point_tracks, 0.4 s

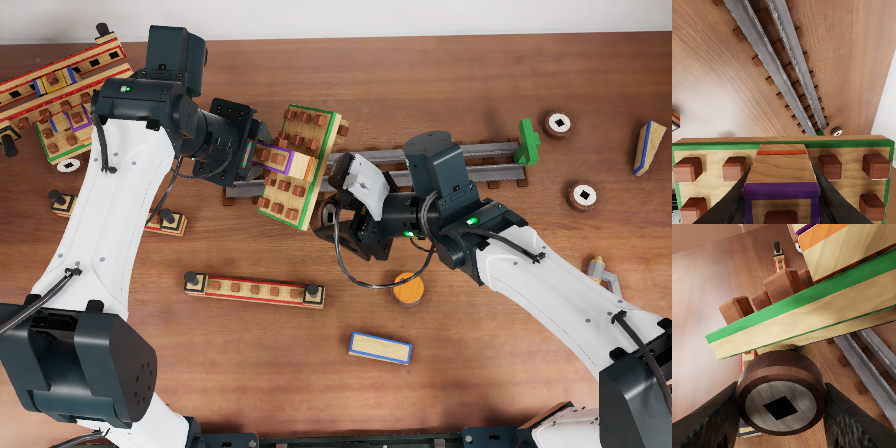R -8 -9 764, -84 2 54, 29 -82 48, 51. L -98 -94 758, 50 8 87, 29 -95 -8, 31. Camera 898, -1 -35 -94
0: (409.9, 215.1, 0.700)
1: (322.3, 238.8, 0.747)
2: (337.5, 196.7, 0.781)
10: (202.2, 136.2, 0.654)
11: (269.4, 137.0, 0.756)
12: (258.8, 173.1, 0.760)

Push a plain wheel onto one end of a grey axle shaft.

0: (409.6, 219.0, 0.695)
1: (325.6, 230.2, 0.751)
2: (331.7, 212.6, 0.765)
10: (203.4, 135.0, 0.651)
11: (269.3, 146.4, 0.753)
12: (265.4, 160.7, 0.754)
